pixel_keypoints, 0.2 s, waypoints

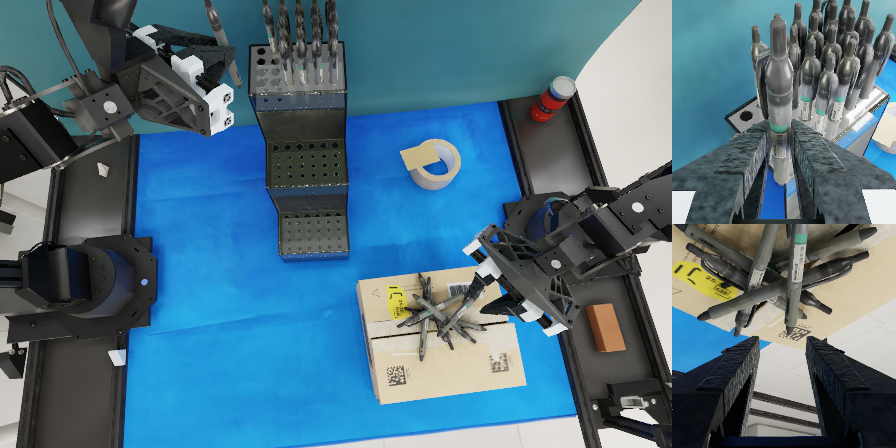R 214 110 541, -33 50 80, 67 72 -18, 25. L -129 -198 416, 57 -61 55, 79 59 -17, 8. Camera 779, 0 -29 -96

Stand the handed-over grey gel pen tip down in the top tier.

R708566516637594521660632516 L286295485389236484376223481
